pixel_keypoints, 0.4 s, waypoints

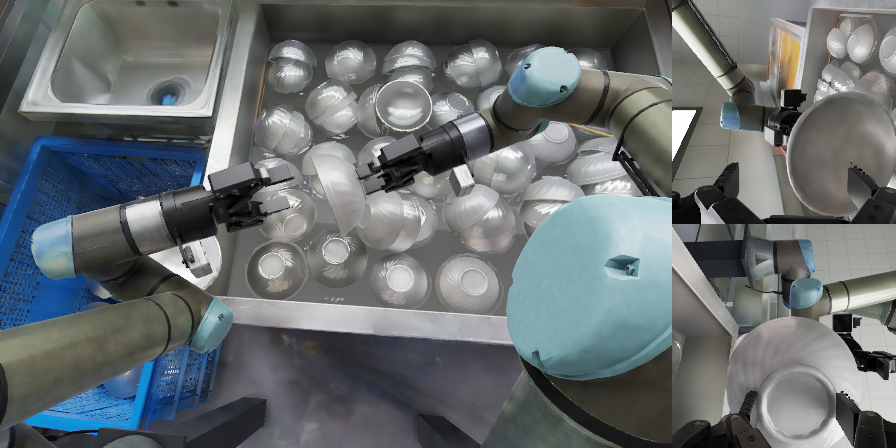R 45 -73 628, -93 37 0, -12 -30 -95, 64. L -70 -54 549, 93 -28 25, -13 39 91, 88. Camera 901, -5 -33 -94

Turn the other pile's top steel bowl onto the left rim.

R592398502527444473526428534 L385473508463456476465423544
